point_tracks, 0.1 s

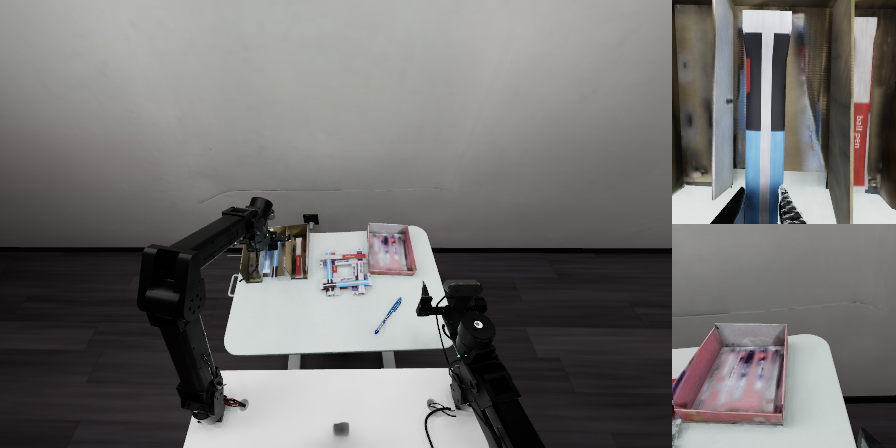R 283 169 729, -5 -60 79, 100 2 8, 88. L -226 79 887, -2 36 93, 100 -8 5, 17. Camera 863, -3 -64 -77
0: (459.0, 326.7, 0.634)
1: (421.2, 286.5, 0.725)
2: (459.6, 286.5, 0.733)
10: (258.1, 236.5, 0.774)
11: (273.0, 247.4, 0.887)
12: (261.8, 248.4, 0.886)

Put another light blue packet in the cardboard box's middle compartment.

0: (459.0, 326.7, 0.634)
1: (421.2, 286.5, 0.724)
2: (459.6, 286.5, 0.733)
10: (259.2, 236.4, 0.792)
11: (271.8, 248.4, 0.903)
12: (265.2, 249.0, 0.902)
